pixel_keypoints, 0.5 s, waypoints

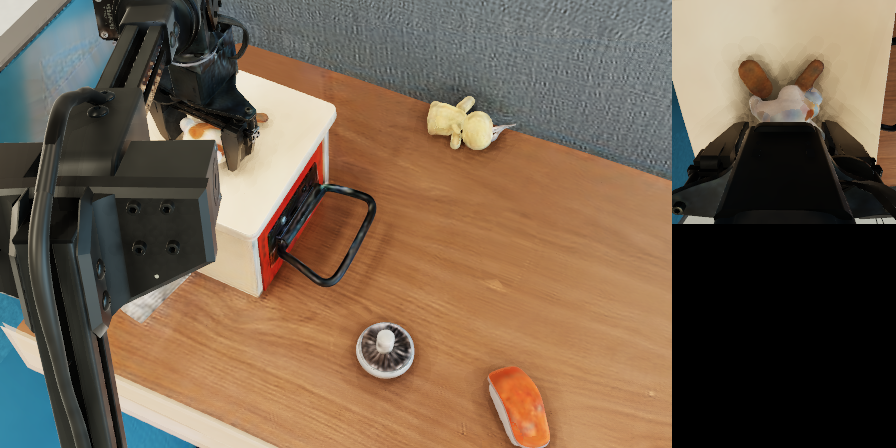R -104 -69 668, 0 58 82, 87 40 -29, 55. Camera 620, 0 -59 -81

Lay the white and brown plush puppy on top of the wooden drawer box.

R333112420317262434404318429
